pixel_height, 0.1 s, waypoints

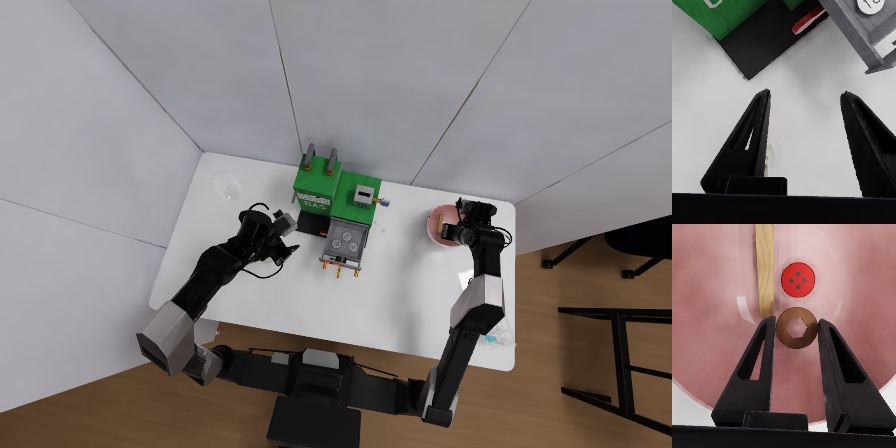R 385 890 229, 7 94 34, 98 0 -19, 26. L -127 748 170, 47 81 36, 61 -1 -79, 49. Camera 952, 0 96 27, 100 0 0

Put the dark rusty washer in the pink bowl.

R450232051500500500489 L290239204500500500499
